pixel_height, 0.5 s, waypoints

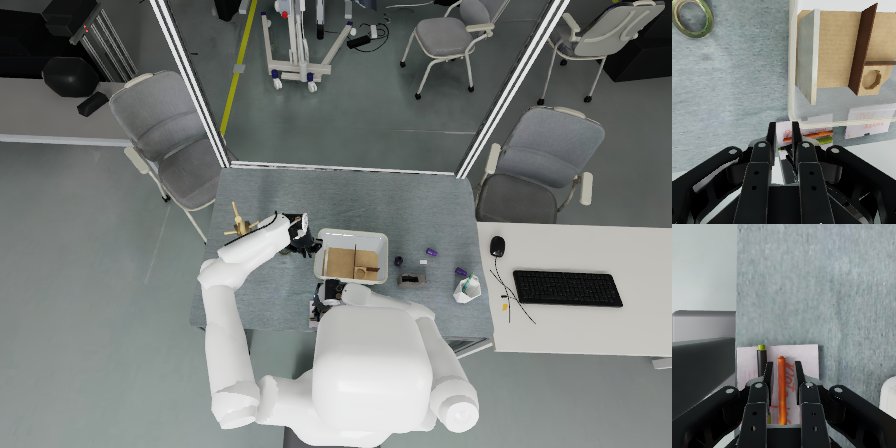R -45 1223 323, -27 96 0, 1 0 100, 23. L -72 1079 472, 15 99 -7, 98 -16 -8, 17. Camera 1291, 2 88 48, 100 -2 0

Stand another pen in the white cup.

R315311026500500500501 L308254213501500500499
